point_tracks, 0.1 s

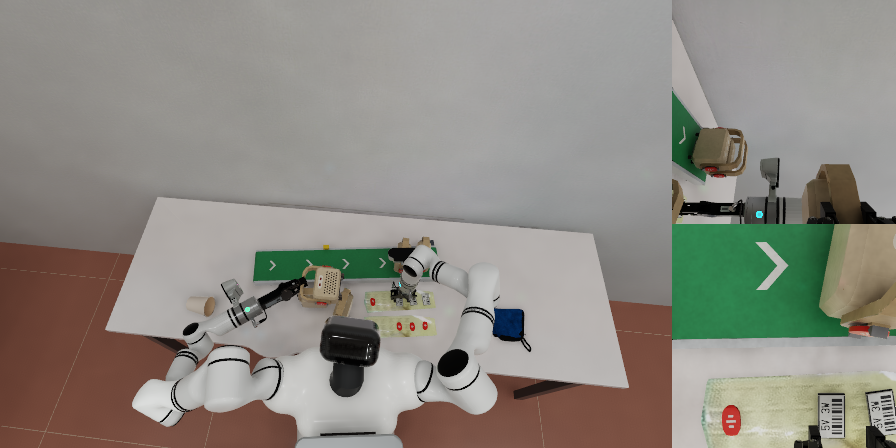R 234 266 1397, 3 49 87, 100 -1 -3, 41. L -99 174 1156, 87 -43 22, -3 -51 -86, 22. Camera 1398, -2 -49 -87
0: (406.0, 287.2, 1.292)
1: (393.1, 298.9, 1.398)
2: (410.5, 298.7, 1.396)
10: (265.2, 302.3, 1.130)
11: (301.7, 280.2, 1.138)
12: (303.2, 285.6, 1.175)

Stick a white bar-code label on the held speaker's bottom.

0: (405.1, 286.6, 1.299)
1: (392.1, 298.3, 1.405)
2: (409.4, 298.2, 1.403)
10: (265.3, 302.3, 1.130)
11: (302.1, 281.6, 1.147)
12: (302.8, 284.3, 1.165)
